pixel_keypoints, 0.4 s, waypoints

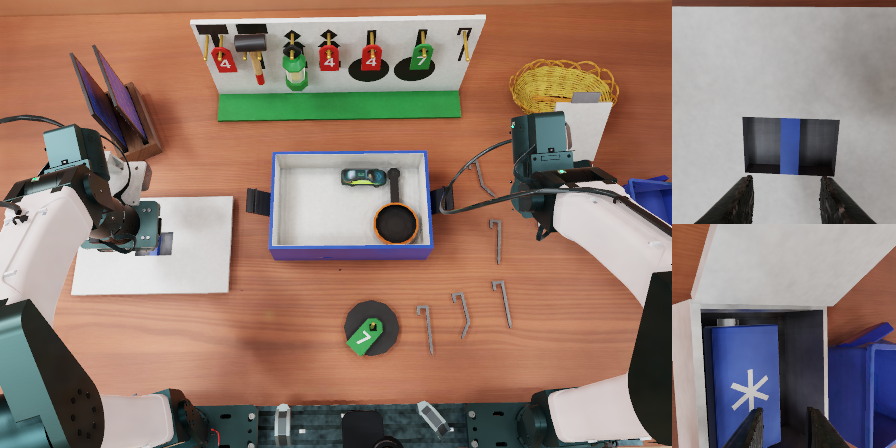R 360 -56 768, 60 -11 79, 77 -17 -61, 23. L -299 16 764, -3 18 98, 100 -2 3, 33. Camera 795, -1 -32 -95

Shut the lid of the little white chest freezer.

R727391454722402468750409477 L275494500324515500292516500
